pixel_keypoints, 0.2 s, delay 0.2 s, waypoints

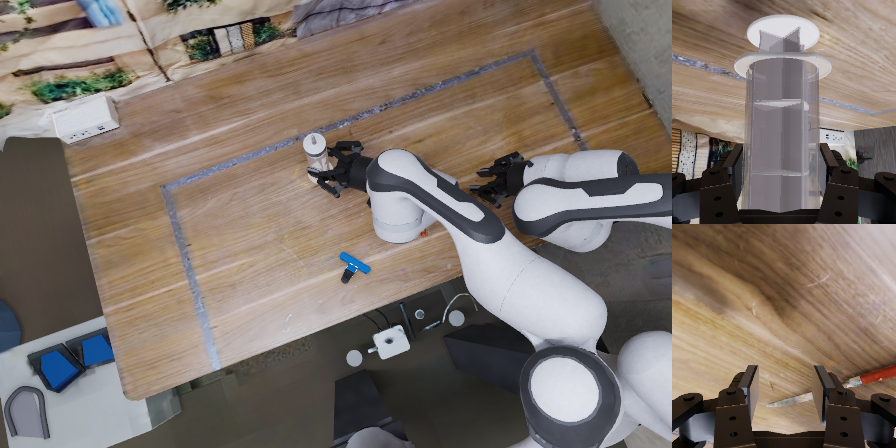R 337 -100 988, -44 -5 90, -48 86 -19, 36. L -39 -143 976, -81 -29 51, -44 88 -19, 44. Camera 1027, 0 -21 -98

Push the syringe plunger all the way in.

R694430501656418501645450500 L530427516483413513487400505
